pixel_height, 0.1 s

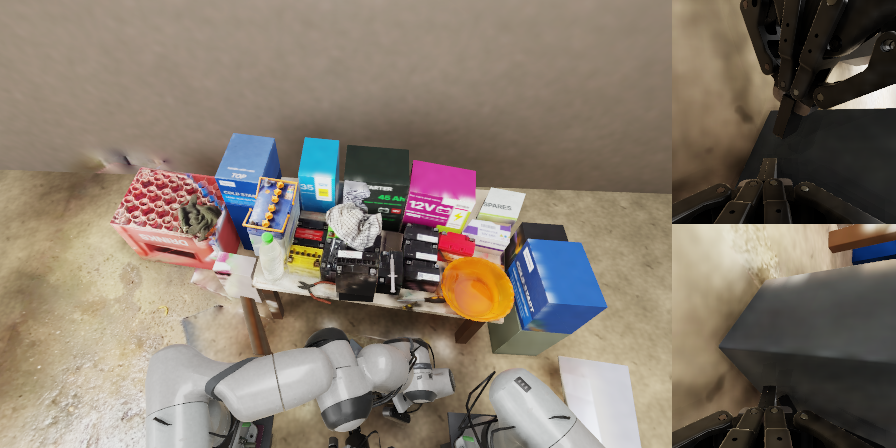R 38 1431 195, -12 50 86, 1 -86 51, 0. L 61 1439 236, -81 59 -4, -59 -80 11, 0. Camera 1490, -1 83 55, 100 1 0

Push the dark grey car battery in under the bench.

R343403063503496507499 L350392053501503505500
